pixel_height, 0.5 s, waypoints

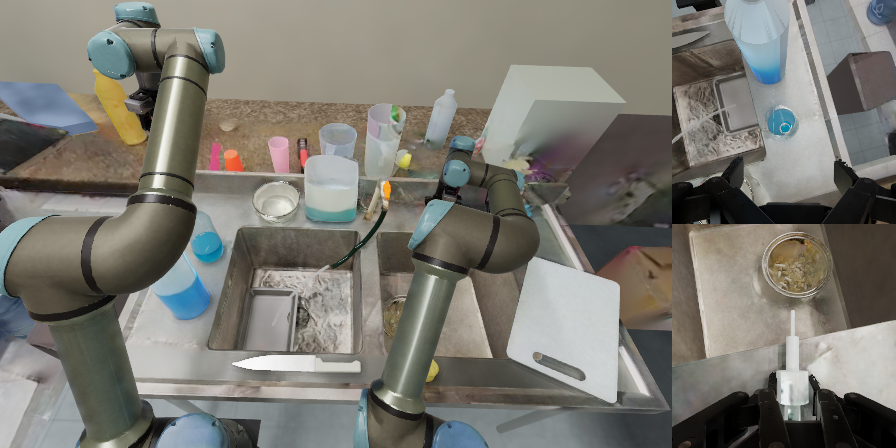R 406 935 792, -5 98 -21, -97 0 24, 31. L -407 557 701, -5 99 -13, -96 -1 29, 87. Camera 951, 2 77 63, 100 -3 0

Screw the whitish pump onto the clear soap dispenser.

R439212081504497499469 L176150394500500500501
